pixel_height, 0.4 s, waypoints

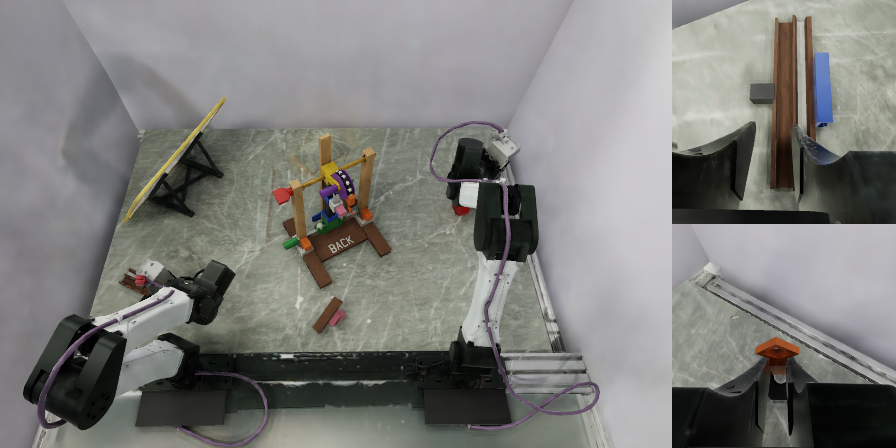R 455 884 699, 81 26 52, 54 0 -84, 14. L -399 925 338, -82 43 37, 42 2 91, 35. Camera 963, 1 86 51, 100 -1 0

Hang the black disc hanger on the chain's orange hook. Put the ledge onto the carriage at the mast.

R496172079500500500486 L167302025502500496501
